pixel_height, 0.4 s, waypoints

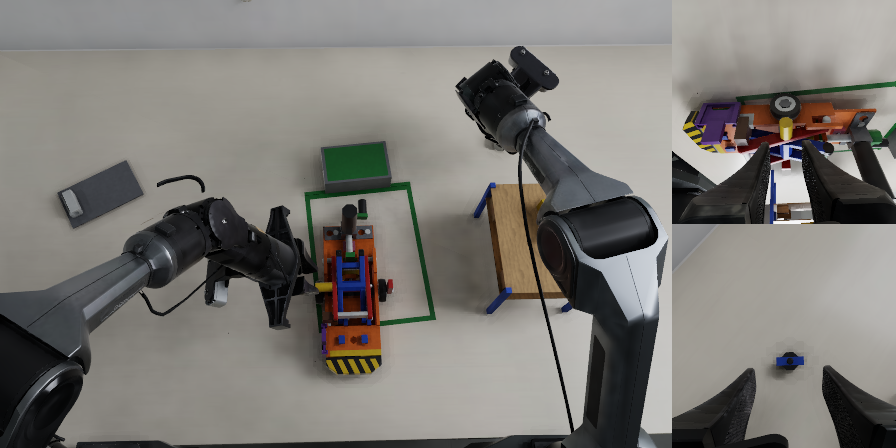R 273 772 515, 37 86 34, 64 3 -77, 56. L -40 764 253, 49 87 2, -3 -1 100, 27. Camera 850, 0 91 41, 100 0 0

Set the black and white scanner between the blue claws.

R500136051497496499501 L307279087500500500501
